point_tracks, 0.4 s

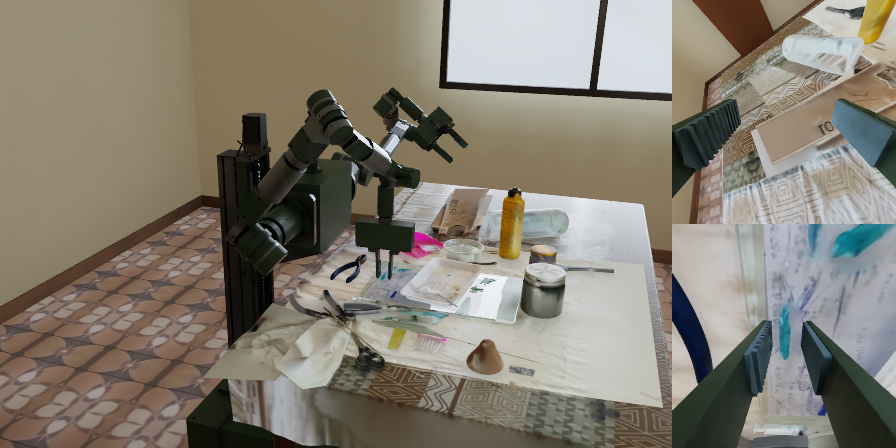R 133 135 1904, 1 94 35, 95 10 -29, 26. L 406 -245 2338, 72 69 -4, -60 60 -53, 86. Base. Head 0 40. Camera 799, 0 -94 -34
0: (385.0, 232.2, 1.862)
1: (376.1, 272.0, 1.910)
2: (392.4, 274.0, 1.897)
10: (430.4, 127.0, 2.343)
11: (448.1, 159.9, 2.310)
12: (464.2, 142.9, 2.366)
base: (0.000, 0.000, 0.000)
head: (-0.001, 0.698)

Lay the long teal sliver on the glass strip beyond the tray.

0: (385.1, 232.7, 1.862)
1: (377.0, 272.5, 1.910)
2: (391.5, 274.3, 1.898)
10: (430.3, 126.9, 2.343)
11: (448.1, 159.9, 2.310)
12: (464.1, 142.9, 2.366)
base: (0.000, 0.000, -0.001)
